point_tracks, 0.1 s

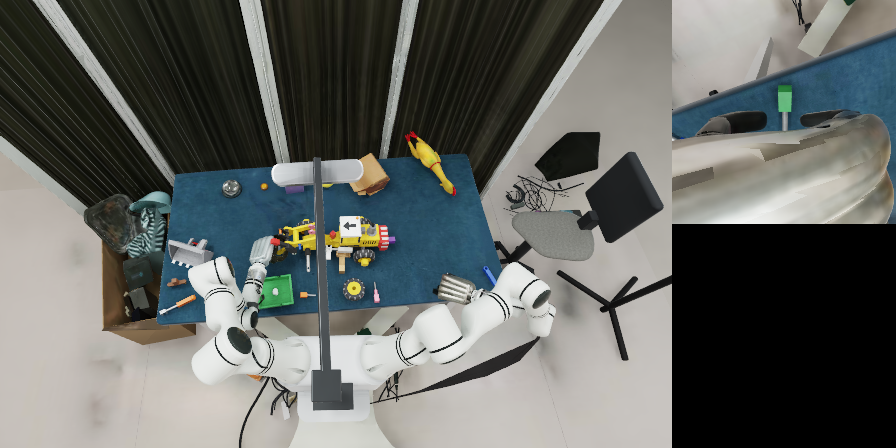R 376 226 1328, 6 28 96, -96 -24 13, 31, tips -6 89 124, -20 116 148, -18 82 83, -33 77 73, -53 77 67. L -175 90 1403, 72 0 69, -27 -92 28, 8, tips -6 98 128, 14 106 155, 19 77 104, 39 77 99, 54 76 80. Camera 1356, 0 -45 -89
0: (456.4, 286.9, 1.213)
1: (455.8, 293.6, 1.325)
2: (440.6, 289.6, 1.332)
3: (-0.006, 0.089, 0.124)
4: (-0.020, 0.116, 0.148)
5: (-0.018, 0.082, 0.083)
6: (-0.033, 0.077, 0.073)
7: (-0.053, 0.077, 0.067)
10: (257.4, 250.9, 1.320)
11: (285.6, 245.7, 1.407)
12: (287.4, 253.1, 1.399)
13: (-0.006, 0.098, 0.128)
14: (0.014, 0.106, 0.155)
15: (0.019, 0.077, 0.104)
16: (0.039, 0.077, 0.099)
17: (0.054, 0.076, 0.080)

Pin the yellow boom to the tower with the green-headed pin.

0: (456.4, 286.9, 1.213)
1: (456.7, 293.8, 1.324)
2: (439.7, 289.3, 1.332)
10: (257.8, 252.2, 1.325)
11: (286.1, 248.2, 1.411)
12: (287.4, 253.5, 1.406)
13: (-0.006, 0.098, 0.129)
